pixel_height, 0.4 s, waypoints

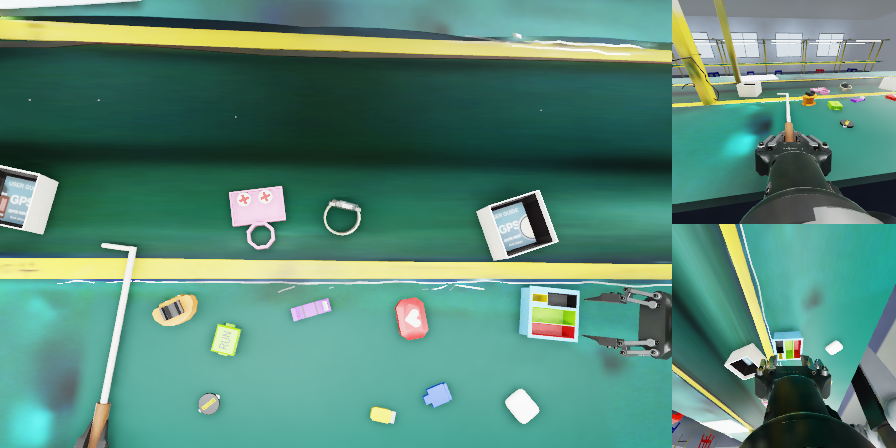R 446 769 -42, -47 88 5, -14 -2 -99, 53. L -327 852 -214, 12 41 91, 99 0 -13, 20. Camera 868, 6 99 13, 100 -6 0

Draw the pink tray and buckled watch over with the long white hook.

R590321098501497499499 L098426016500500500480
